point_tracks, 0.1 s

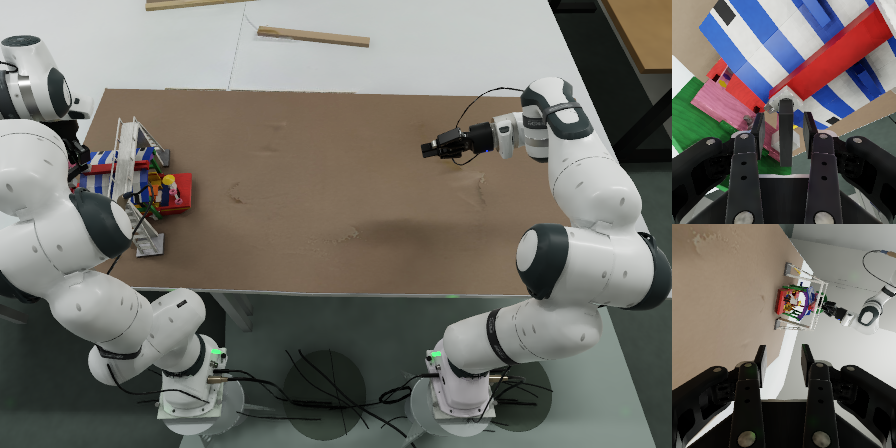R 237 -193 1058, -95 18 25, -28 -22 -93, 36. L -695 -164 1087, -16 61 78, 81 53 -25, 36. Camera 1126, 2 -46 -89
0: (473.6, 140.0, 1.028)
1: (427.0, 154.6, 1.084)
2: (425.5, 146.3, 1.032)
10: (61.6, 127.9, 0.994)
11: (85.1, 168.3, 1.080)
12: (71.6, 158.2, 1.094)

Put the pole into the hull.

0: (473.7, 140.0, 1.028)
1: (427.1, 154.6, 1.083)
2: (425.5, 146.4, 1.032)
10: (56.3, 118.0, 0.966)
11: (80.9, 160.6, 1.051)
12: (66.9, 150.6, 1.065)
